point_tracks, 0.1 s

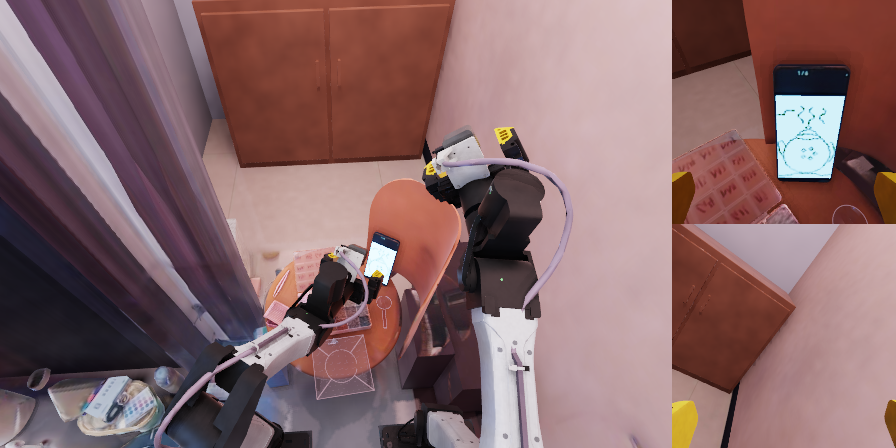R 220 -124 575, 3 -82 57, 78 -34 -53, 93. L 53 105 854, 44 -41 80, 88 35 -31, 93. Camera 894, -2 -65 -76
0: (483.0, 206.7, 0.506)
1: (436.0, 164.4, 0.605)
2: (502.9, 133.5, 0.545)
10: (335.7, 293.8, 0.758)
11: (378.3, 275.3, 0.836)
12: (337.1, 257.6, 0.872)

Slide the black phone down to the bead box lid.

0: (483.1, 206.7, 0.506)
1: (435.9, 164.4, 0.605)
2: (503.0, 133.5, 0.545)
10: (331.1, 294.2, 0.744)
11: (376.1, 274.1, 0.818)
12: (334.2, 255.2, 0.854)
